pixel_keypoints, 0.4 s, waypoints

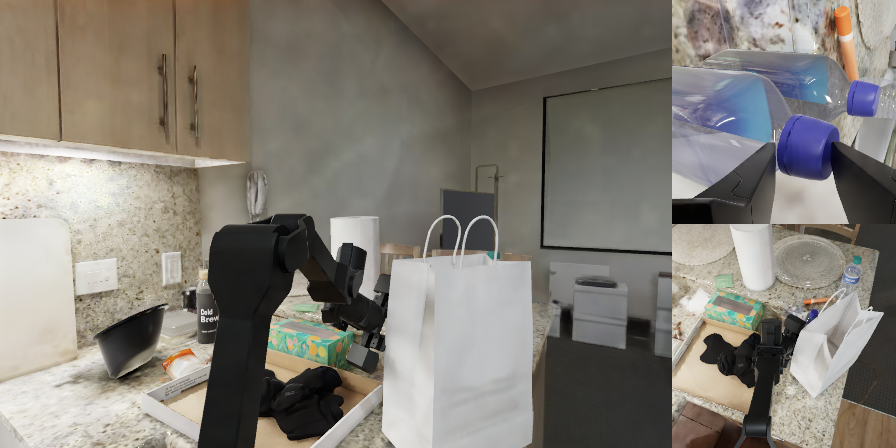R 126 224 746, 65 50 58, 40 -87 30, 25. Camera 443, -1 -100 -6

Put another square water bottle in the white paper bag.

R526610498558655501564634496
